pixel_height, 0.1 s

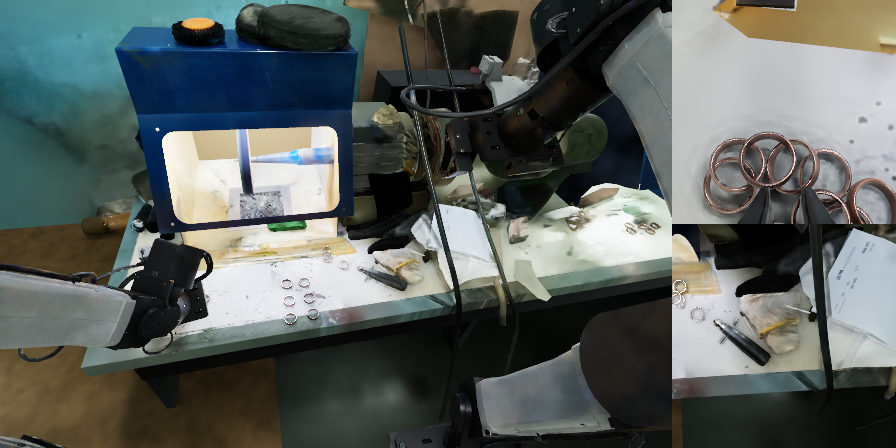R 225 246 402, -9 88 47, 99 1 17, 98. L -252 543 352, -24 75 61, 93 0 36, 13. Camera 569, 5 68 73, 100 -8 0

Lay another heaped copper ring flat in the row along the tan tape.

R478168323500500500500 L183302021498503500499
